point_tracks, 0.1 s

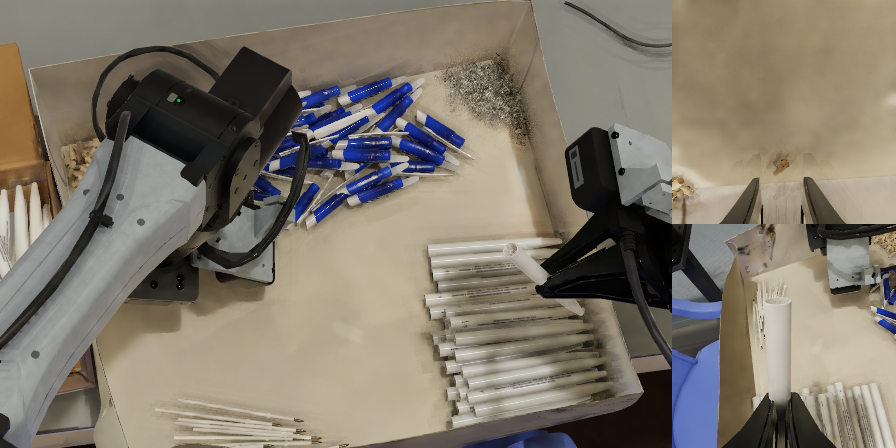R 140 34 702, -83 32 46, -4 -85 52, 8. L -166 25 868, -43 25 87, 3 96 -26, 21. Camera 856, 0 -29 -96
0: (749.6, 216.8, 0.646)
1: (561.9, 298.3, 0.694)
2: (555.5, 259.1, 0.709)
10: (168.2, 217.0, 0.764)
11: (122.1, 282.7, 0.862)
12: (123.2, 230.7, 0.873)

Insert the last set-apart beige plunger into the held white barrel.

0: (749.4, 216.5, 0.646)
1: (561.0, 292.6, 0.697)
2: (556.4, 264.6, 0.707)
10: (169.4, 221.3, 0.777)
11: (121.9, 288.0, 0.874)
12: (122.2, 236.8, 0.885)
